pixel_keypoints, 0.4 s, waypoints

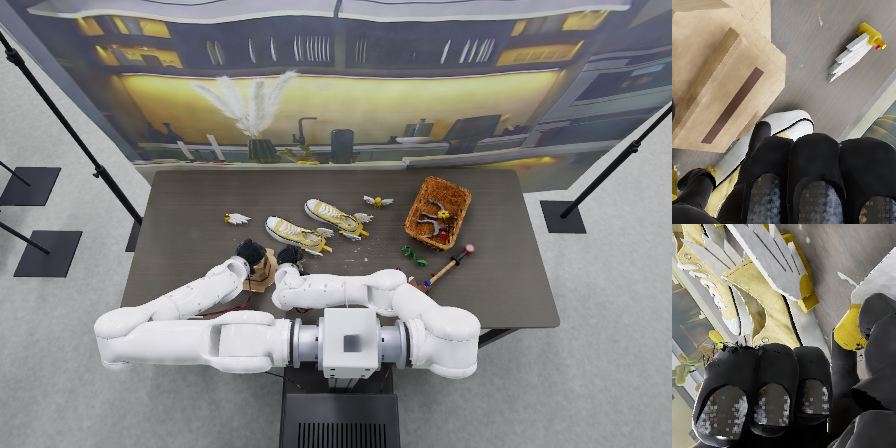R -157 146 1394, 12 38 92, 21 89 -40, 14, tips 12 -146 197, 7 -165 192, 2 -128 109, 15 -127 98, 24 -125 89. L -308 127 1338, -11 44 89, 20 -87 45, 58, tips -34 122 198, -22 193 194, -18 123 105, -6 123 92, 0 126 80. Camera 1347, 2 -47 -88

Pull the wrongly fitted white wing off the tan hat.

R451544502458549505460570498t486510506i495492504l500500500 L410520478414530476410550483t509509498i508490497r500500500l500500500
